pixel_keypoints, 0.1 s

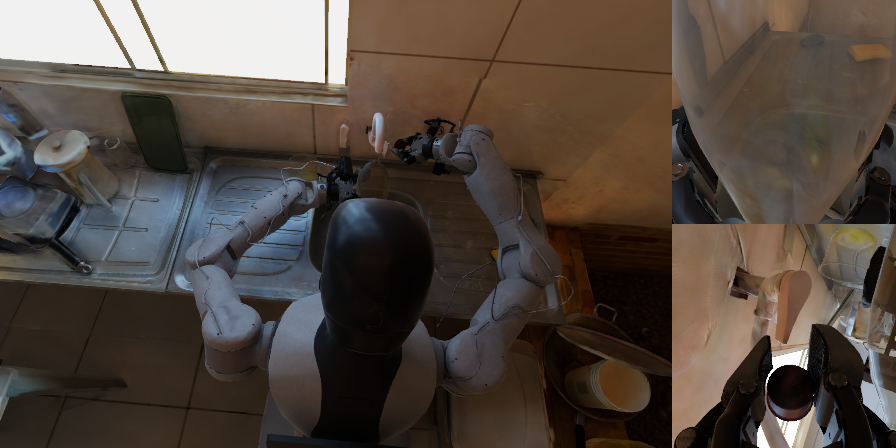R 185 -228 1110, -64 -15 75, -41 90 -17, 26. L 117 -110 1145, 99 -11 8, 13 87 -47, 102. Camera 1106, 2 -47 -88

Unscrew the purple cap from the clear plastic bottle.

R593387502561383501559392504 L499453500540464509535431493
